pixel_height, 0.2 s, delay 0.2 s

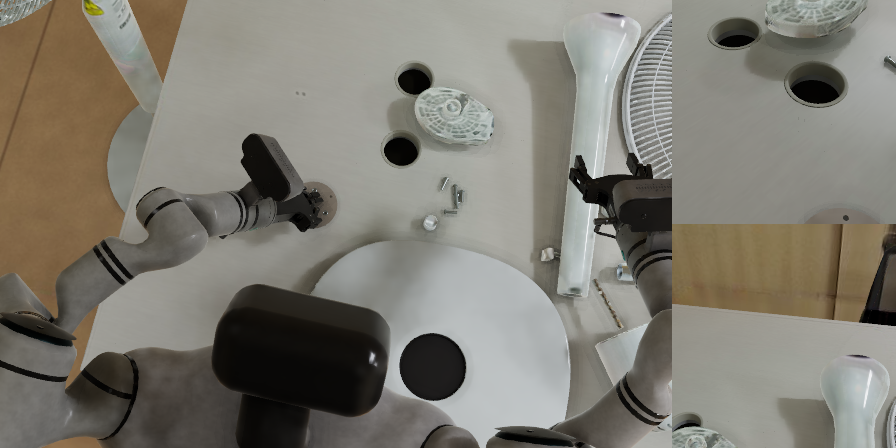R 354 1033 359, -3 58 81, 100 -1 5, 64. L -34 1229 372, 53 79 32, 52 0 -85, 5. Camera 1253, 0 97 26, 100 0 0

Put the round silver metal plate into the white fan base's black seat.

L315199044500508500495
